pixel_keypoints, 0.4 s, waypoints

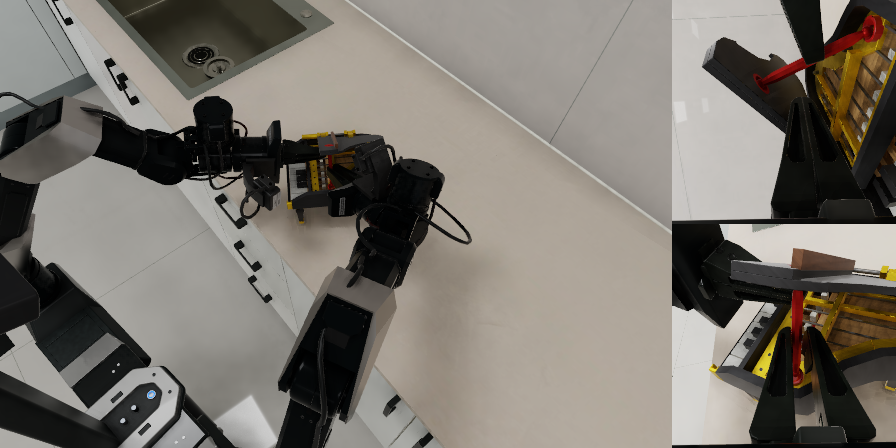R -3 -89 780, -58 -56 60, 82 -36 45, 6. L -30 -122 793, 98 -3 18, -13 53 84, 0. Camera 750, -1 -52 -85

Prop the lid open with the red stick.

R542479500493424502503419498 L414402503482408503484396503
